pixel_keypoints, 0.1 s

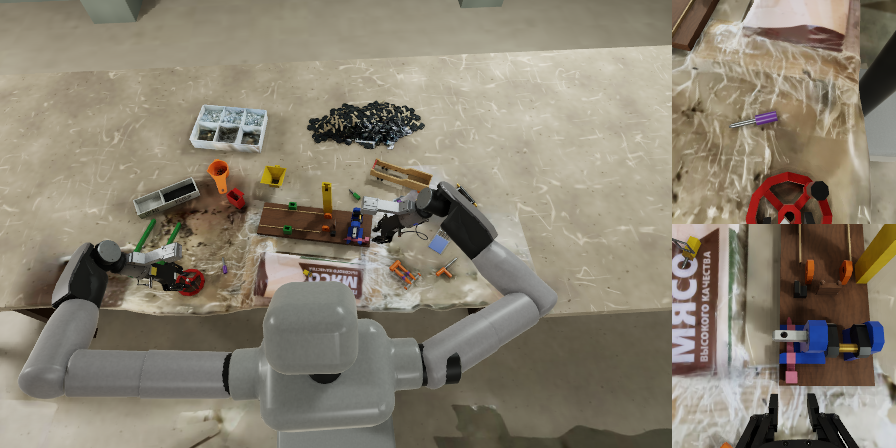R 125 32 1202, -48 35 80, 14 -88 46, 27. L -463 171 1189, 49 33 81, 16 88 -45, 32. Camera 1145, -1 -48 -88

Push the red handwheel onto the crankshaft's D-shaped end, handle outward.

R564495500539528498541504502 L319570506353594507352574504
